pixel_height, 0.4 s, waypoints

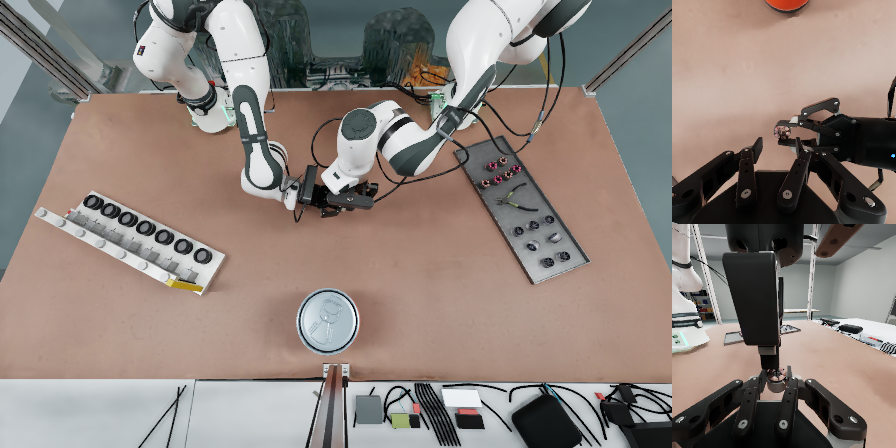R 33 806 358, 96 23 -16, -16 0 -99, 36. L 41 767 362, 1 100 1, -99 0 16, 57. Camera 943, -2 94 33, 100 2 0

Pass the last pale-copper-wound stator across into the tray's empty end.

R350204137500500500465 L351203143500500501501
